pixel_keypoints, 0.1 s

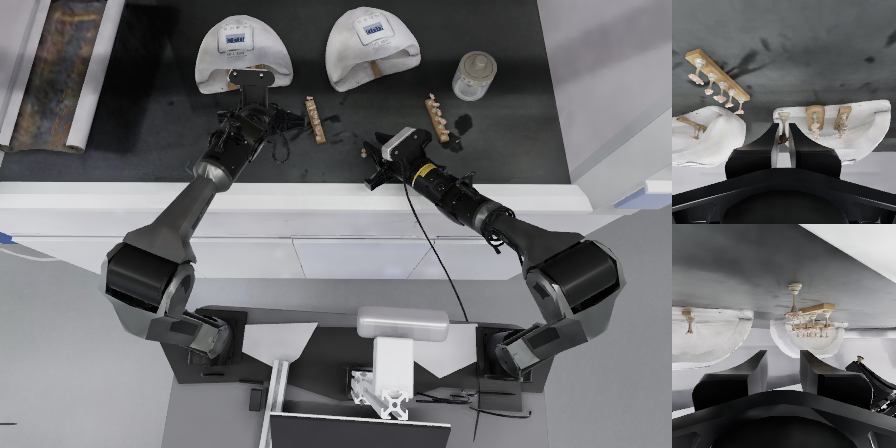R 79 -165 877, -61 -57 55, -75 63 -19, 26. L -134 -224 867, 5 -41 91, -100 -6 3, 9. Camera 852, 0 -31 -95

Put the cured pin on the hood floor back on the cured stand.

R575427520543373518524396515 L421352500428334500440335500
